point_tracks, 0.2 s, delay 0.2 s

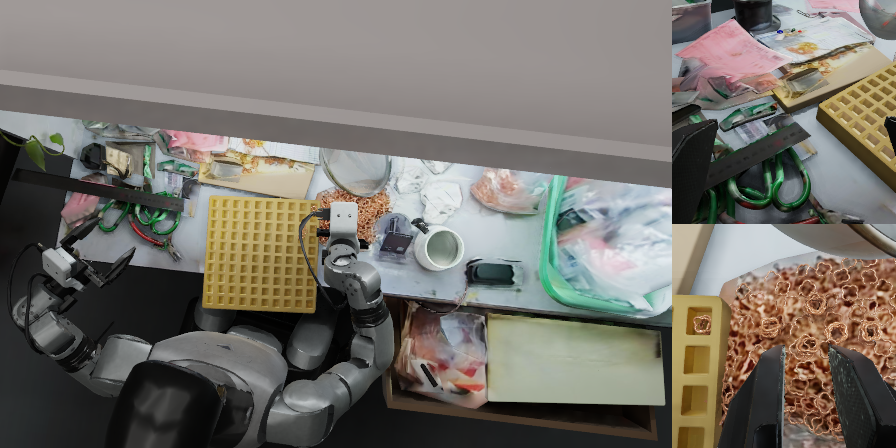R 14 -11 951, 1 -55 83, 100 2 0, 21. L -405 23 839, 62 -72 32, 77 63 -8, 82. Camera 1011, 0 -7 -100
0: (342.8, 254.2, 0.851)
1: (333.0, 218.6, 0.951)
2: (352.8, 219.1, 0.951)
10: (59.5, 287.1, 0.800)
11: (133.7, 254.7, 0.834)
12: (92.7, 219.3, 0.843)

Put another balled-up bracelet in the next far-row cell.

0: (343.1, 254.4, 0.861)
1: (333.7, 219.3, 0.961)
2: (353.4, 219.9, 0.961)
